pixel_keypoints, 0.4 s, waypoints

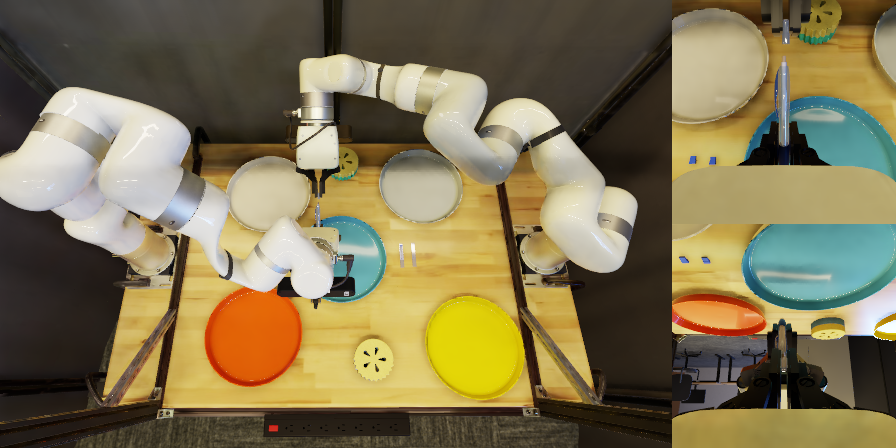R -43 -80 921, 1 96 27, 100 -1 1, 4. L -45 17 942, -1 -28 96, 100 0 1, 10. Camera 1015, 0 -37 -93

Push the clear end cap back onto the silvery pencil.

R482381500479454500486454500 L481534500486510500478510500
